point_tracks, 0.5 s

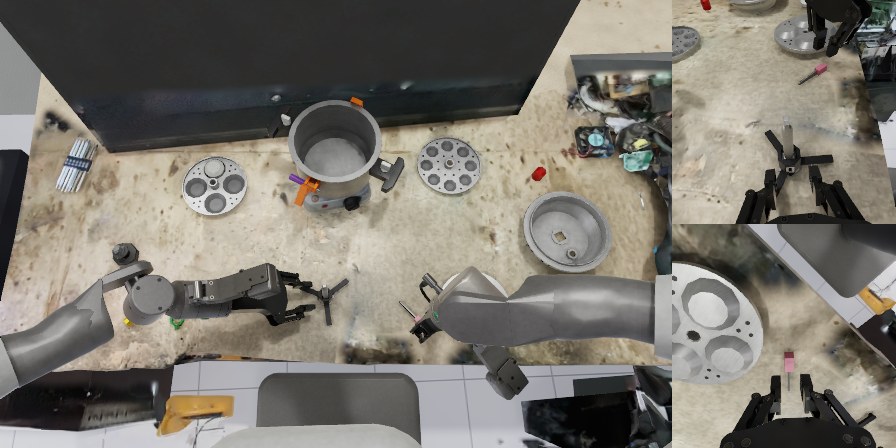R 150 160 795, -6 27 96, -72 66 -23, 19. L -50 123 814, 86 6 51, 15 93 -34, 32. Camera 849, 0 -34 -94
0: (447.1, 314.1, 0.679)
1: (434.2, 312.3, 0.799)
2: (418.5, 328.7, 0.790)
10: (238.6, 298.1, 0.753)
11: (308.4, 311.6, 0.805)
12: (304.6, 281.7, 0.823)

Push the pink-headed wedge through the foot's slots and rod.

0: (447.2, 314.2, 0.679)
1: (434.3, 312.4, 0.799)
2: (418.6, 328.7, 0.790)
10: (246.6, 297.8, 0.760)
11: (315.4, 312.3, 0.812)
12: (311.2, 280.2, 0.831)
